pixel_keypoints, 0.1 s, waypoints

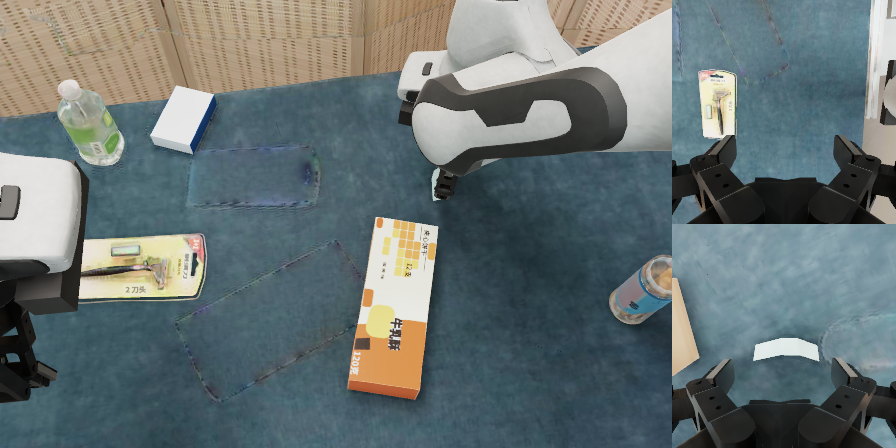R 163 -80 886, -1 48 88, 29 -84 46, 85. L -233 77 496, 1 45 89, 10 89 -45, 85. Camera 801, 0 -45 -89

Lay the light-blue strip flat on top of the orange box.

R624356528600470530616388523
